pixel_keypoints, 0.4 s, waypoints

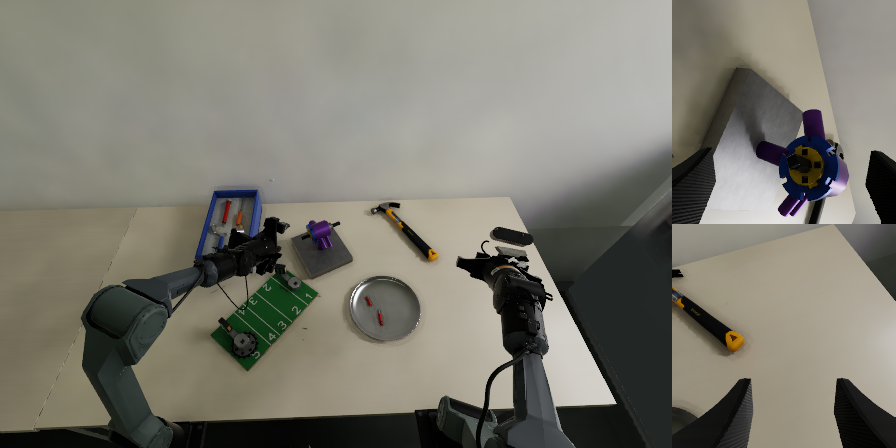R 351 87 747, 25 -13 96, 94 25 -21, 47. L -156 45 934, 31 -18 93, 29 -92 -27, 86. Camera 895, 0 -64 -77

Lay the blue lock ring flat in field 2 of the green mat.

R668581500642552499669563501 L446546529461495524471551518
